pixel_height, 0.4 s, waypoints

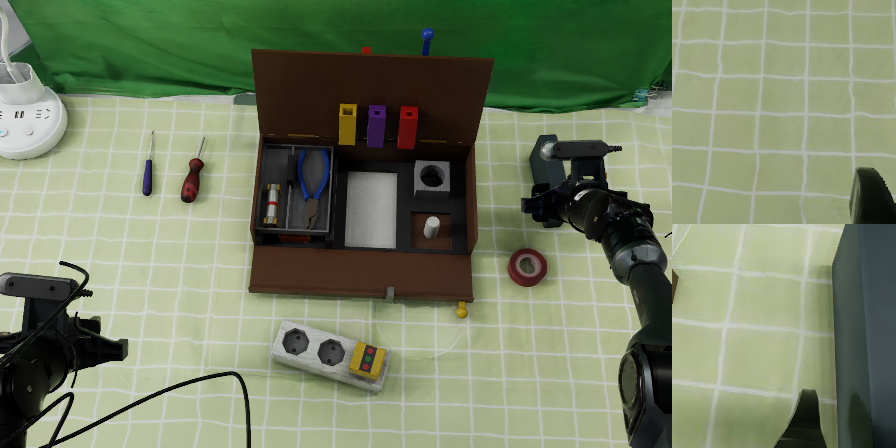R 330 968 494, -4 83 56, 100 0 8, 56. L -304 854 257, 4 83 56, 100 -1 -6, 23. Camera 1027, 0 91 42, 100 0 0

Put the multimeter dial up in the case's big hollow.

R556194057501500501461 L086326174500500500499
